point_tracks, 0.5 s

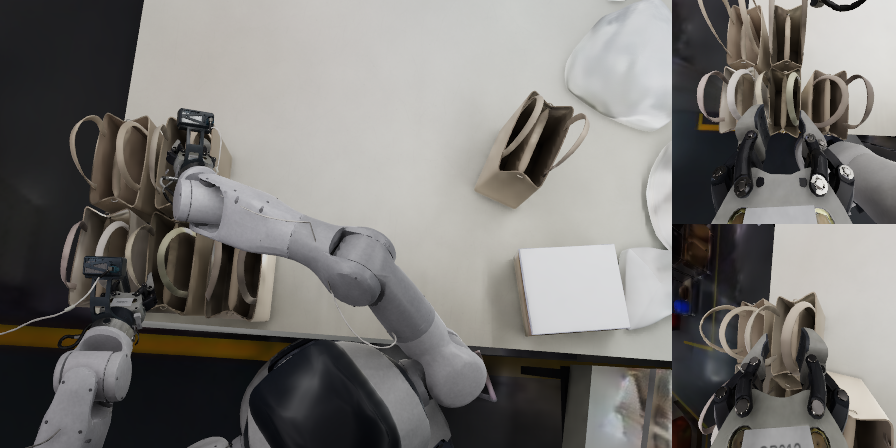R -324 -170 1219, -32 -54 78, 90 8 43, 39. L -385 104 1087, 1 -57 82, 100 1 -1, 41. Camera 1510, 0 -22 -97
0: (194.8, 172.3, 1.126)
1: (174.3, 144.5, 1.206)
2: (201.5, 148.3, 1.232)
10: (118.9, 321.2, 0.989)
11: (154.7, 277.4, 1.087)
12: (123.8, 277.0, 1.088)

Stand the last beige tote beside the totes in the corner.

0: (198.2, 167.7, 1.098)
1: (176.5, 139.4, 1.178)
2: (205.0, 143.5, 1.204)
10: (119.0, 321.2, 0.989)
11: (154.9, 277.4, 1.087)
12: (123.9, 277.1, 1.088)
